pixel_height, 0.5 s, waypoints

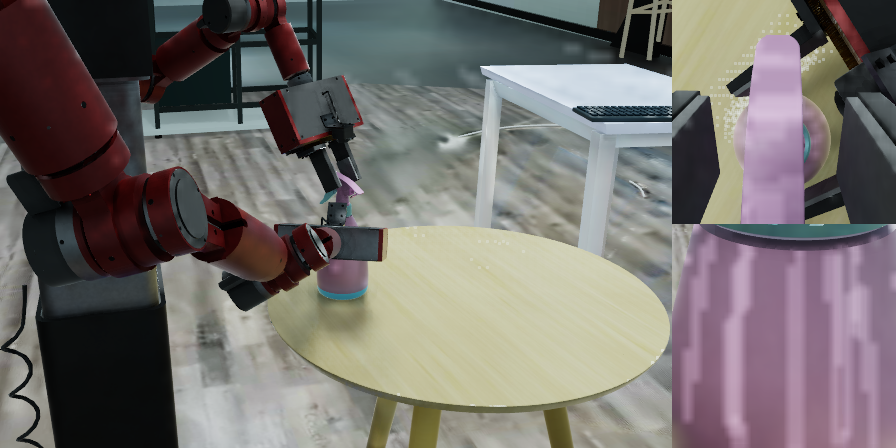R 7 460 1132, 14 34 93, 99 0 -15, 78. L 5 363 1137, 39 87 -31, -63 0 -78, 37. Camera 549, 0 36 93, 100 0 0

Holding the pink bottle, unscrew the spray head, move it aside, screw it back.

R342239087500500500499 L341181180500500500499
